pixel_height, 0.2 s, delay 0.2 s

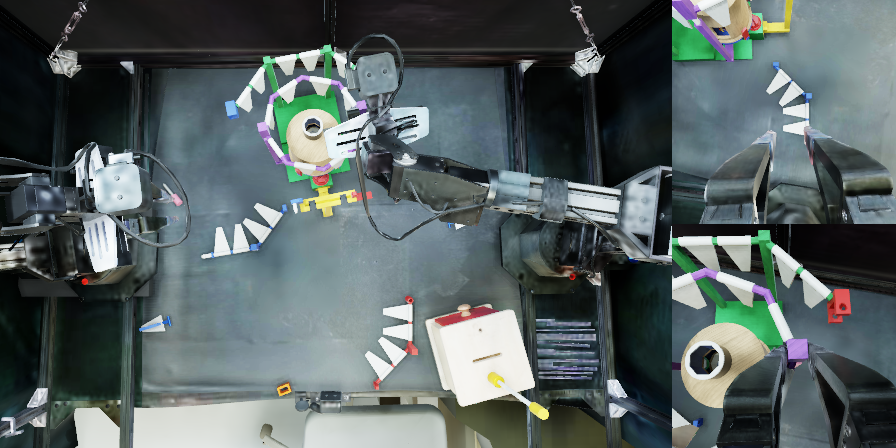R 55 616 244, -16 72 68, 97 0 23, 14. L -231 558 71, 52 85 10, 21 -2 -98, 21. Camera 857, 2 100 9, 100 -2 0

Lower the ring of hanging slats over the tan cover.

R361111238500500500486 L168210299500500500501
